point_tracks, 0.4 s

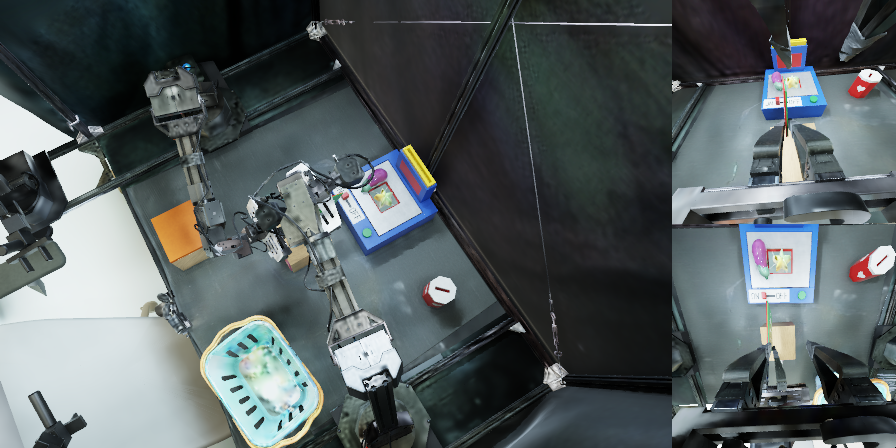R -27 -30 991, 23 16 96, 51 82 -26, 51. L -80 -18 1071, 78 -33 53, 50 83 -23, 4. Camera 1193, 0 -30 -95
0: (307.3, 198.3, 0.876)
1: (315.5, 196.9, 1.001)
2: (331.8, 223.4, 0.982)
10: (257.2, 233.5, 1.007)
11: (304.4, 220.4, 1.068)
12: (299.4, 212.0, 1.074)

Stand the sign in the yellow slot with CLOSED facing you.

0: (301.7, 193.6, 0.879)
1: (310.8, 192.5, 1.003)
2: (326.5, 218.5, 0.985)
10: (255.3, 232.8, 0.997)
11: (302.7, 219.0, 1.058)
12: (298.5, 212.0, 1.063)
